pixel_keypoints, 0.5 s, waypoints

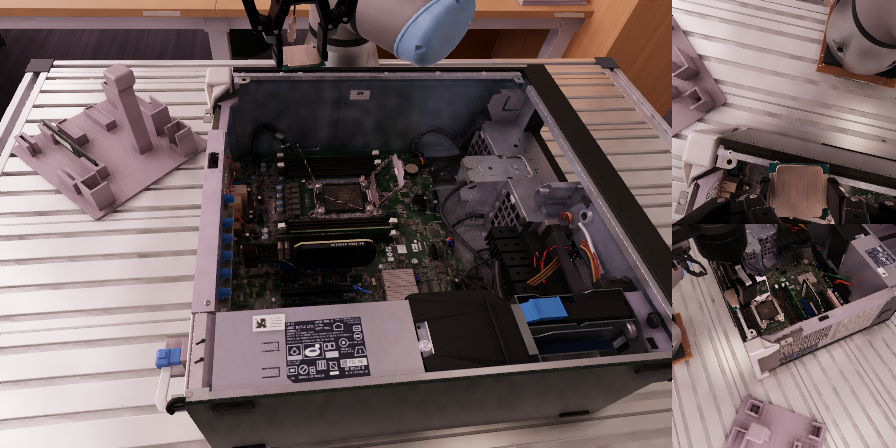R -43 -209 538, -7 61 79, 95 -20 24, 51. Camera 483, 7 -61 -79

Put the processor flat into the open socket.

R514295627495409619517407595
